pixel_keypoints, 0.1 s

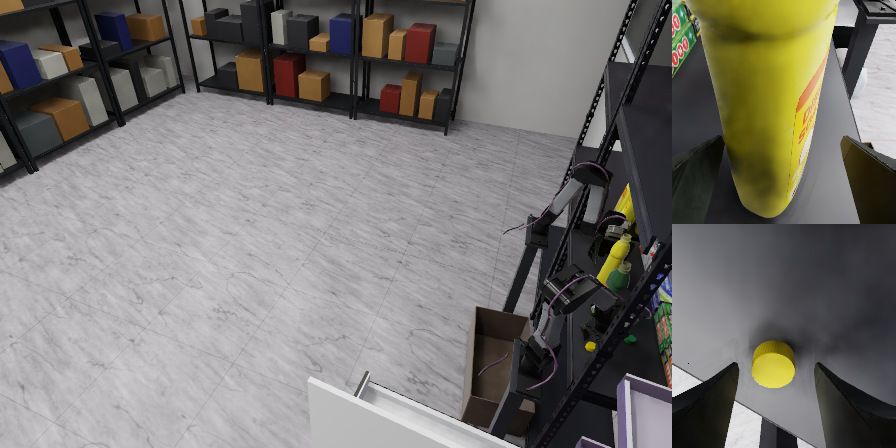R 905 419 1490, 38 66 64, 30 57 -76, 56. L 1083 167 1692, -38 57 -73, -92 -25 29, 87. Camera 1267, 0 -79 -61

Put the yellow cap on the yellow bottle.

R755655505745668507764697502 L769541490758564488788574489
